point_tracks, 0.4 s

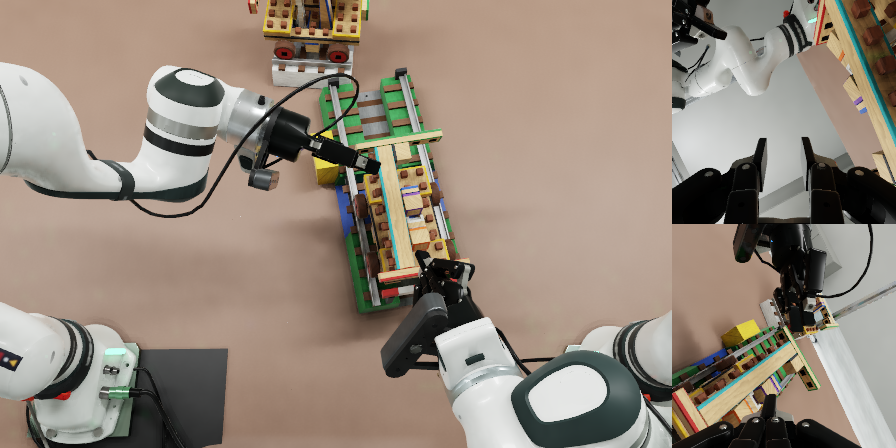R 128 50 719, -20 -65 74, 40 -74 -54, 0. L 56 -92 785, 94 34 4, 0 -12 99, 30. Camera 1035, -1 -35 -94
0: (455.2, 324.0, 0.630)
1: (420.8, 263.2, 0.724)
2: (427.6, 253.6, 0.713)
10: (300.3, 139.8, 0.780)
11: (370.2, 166.2, 0.810)
12: (372.6, 166.4, 0.760)

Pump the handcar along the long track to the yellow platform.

0: (472.9, 280.6, 0.610)
1: (429.0, 256.1, 0.724)
2: (438.8, 246.6, 0.723)
10: (317.5, 117.8, 0.755)
11: (385.4, 145.3, 0.795)
12: (385.4, 153.0, 0.781)
